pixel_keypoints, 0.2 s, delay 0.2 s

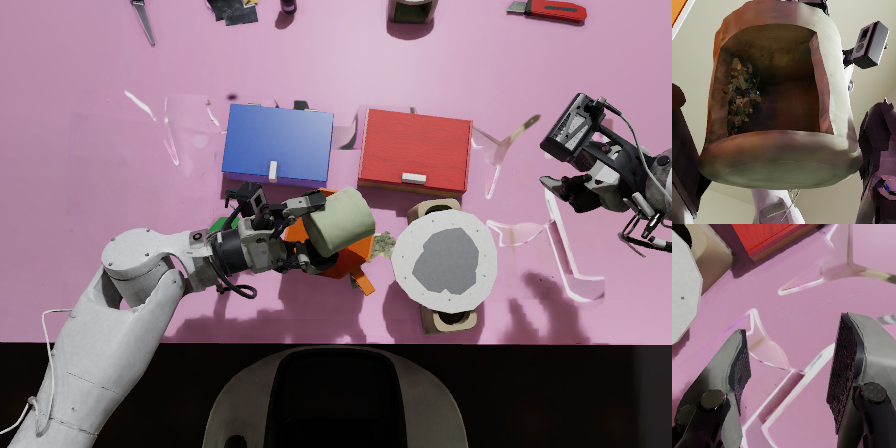R 283 -71 745, -46 -20 86, 60 -79 14, 42. L -13 2 771, 96 -26 6, -16 -74 -65, 78. Camera 925, 0 -17 -98

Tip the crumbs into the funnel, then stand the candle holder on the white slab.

R804436500705447500733388501 L402538509481468529493522483
